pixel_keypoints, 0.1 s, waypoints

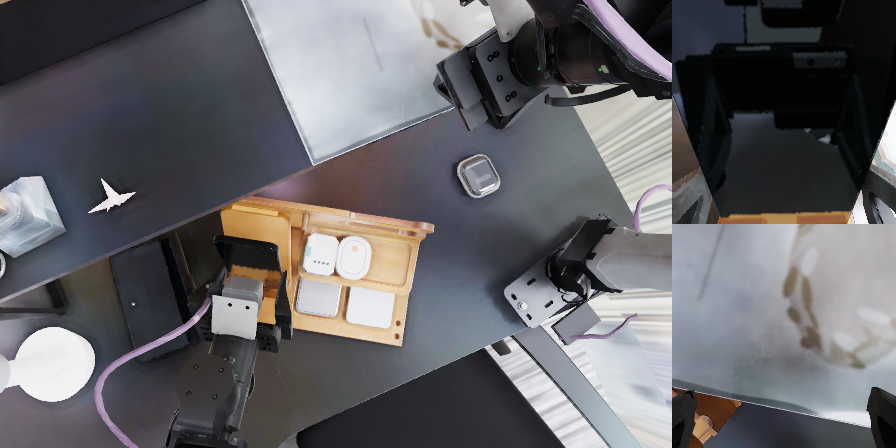R 146 -165 512, -28 -23 93, 82 -57 10, 90. L -111 70 678, 15 -83 54, 99 15 -4, 76. Camera 787, 0 -17 -99

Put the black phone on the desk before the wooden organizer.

L391725482445590456381574455
